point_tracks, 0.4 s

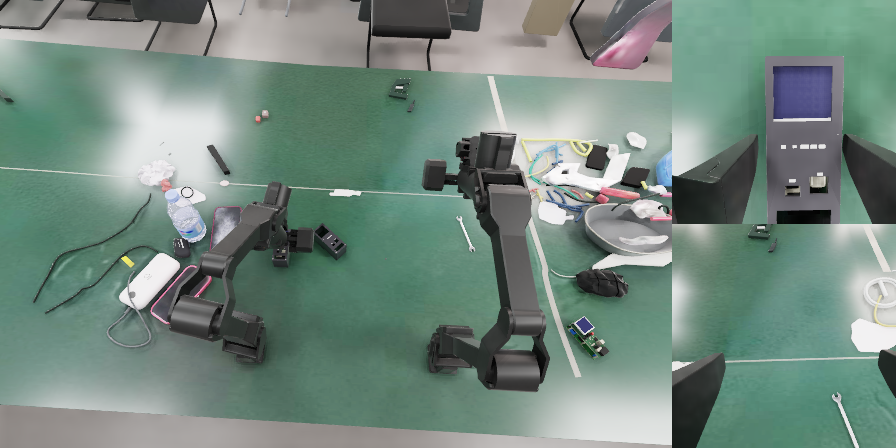R 276 -120 801, 4 -36 93, 100 6 -2, 86. L -148 57 974, 2 27 96, 100 5 -3, 49. Camera 921, 1 -49 -87
0: (477.4, 183.9, 0.689)
1: (436.2, 168.4, 0.802)
2: (484.2, 171.1, 0.799)
10: (272.7, 234.5, 0.859)
11: (293.7, 245.8, 0.973)
12: (268.5, 244.5, 0.975)

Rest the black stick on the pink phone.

0: (477.5, 184.0, 0.689)
1: (436.2, 168.5, 0.802)
2: (484.1, 171.2, 0.799)
10: (266.6, 210.7, 0.831)
11: (288.0, 223.7, 0.947)
12: (262.5, 224.9, 0.947)
